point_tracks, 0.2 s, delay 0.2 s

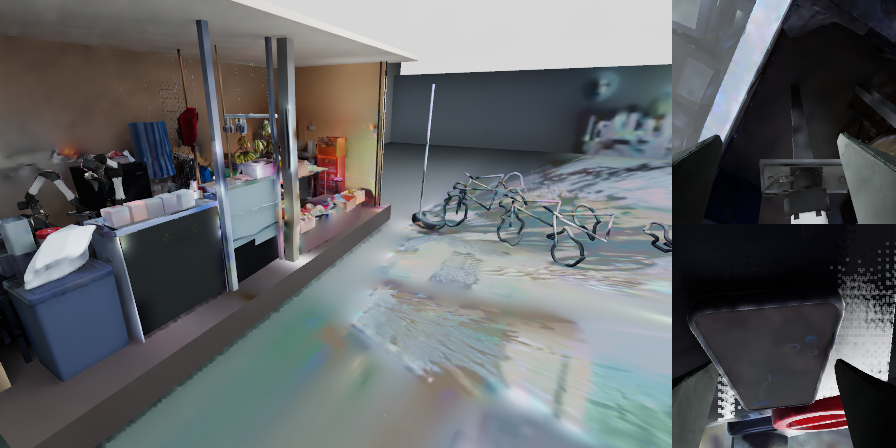R -2592 0 2892, 13 95 28, 81 -26 53, 87. L -1914 -283 2690, -1 99 -12, -100 0 6, 87. Camera 1245, 0 -94 -35
0: (34.9, 210.8, 2.858)
1: (32.3, 225.6, 2.864)
2: (47.9, 222.4, 2.920)
10: (102.6, 174.9, 2.704)
11: (95.0, 189.3, 2.693)
12: (107.5, 189.3, 2.687)

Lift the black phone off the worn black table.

0: (38.0, 210.9, 2.870)
1: (33.4, 225.4, 2.866)
2: (49.4, 223.3, 2.928)
